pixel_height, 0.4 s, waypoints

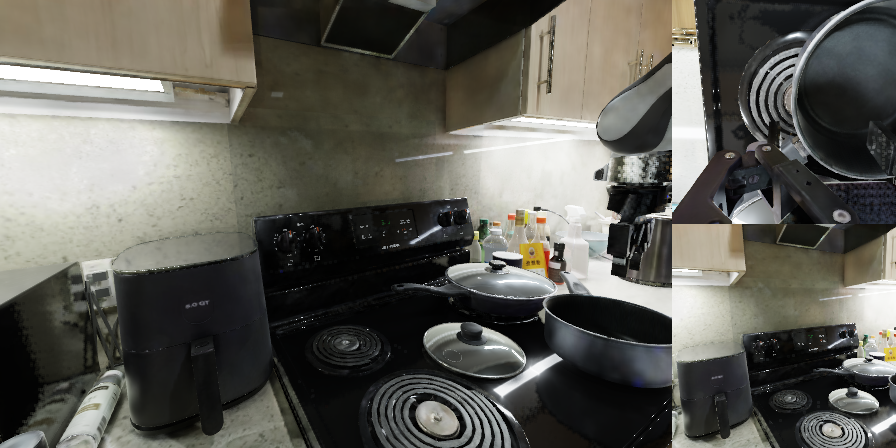R 559 198 515, -2 100 1, -87 -1 -49, 66. Camera 365, -1 15 99, 100 5 0

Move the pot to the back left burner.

R623319059499500498499
